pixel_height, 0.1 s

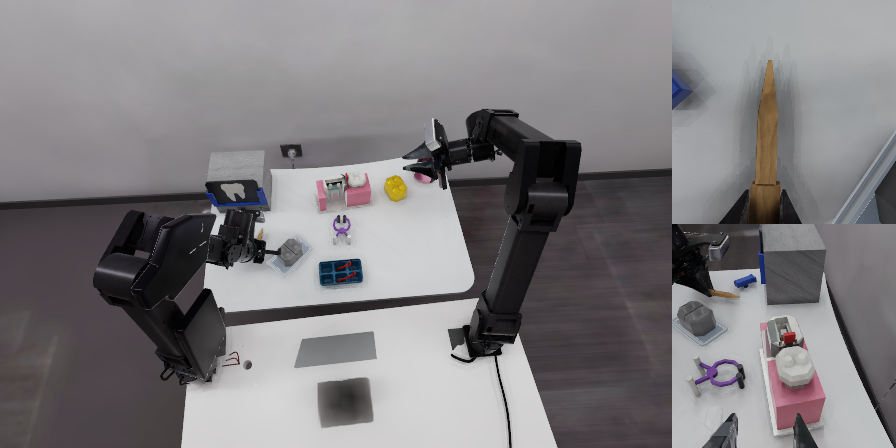R 163 727 543, -94 35 4, 3 -1 100, 28. L -232 905 390, 6 91 40, 99 -2 -12, 13. Camera 931, -1 89 46, 100 2 0

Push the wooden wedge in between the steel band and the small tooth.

R408163205500500500502 L254243057504497500487
